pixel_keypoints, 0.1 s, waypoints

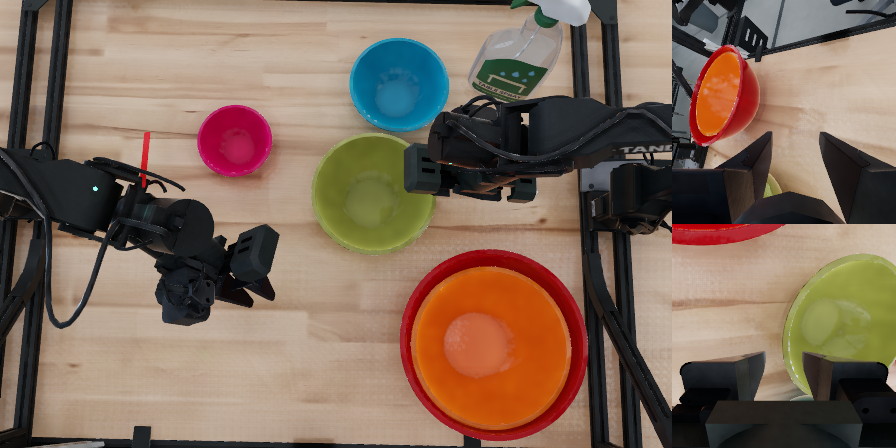R 157 -52 844, -31 17 94, -95 -7 -30, 35. L -101 91 750, 62 55 56, -77 29 57, 36. Camera 929, 1 -18 -98

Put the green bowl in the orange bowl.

R643424543611455535586451540 L350533499408613499436599502
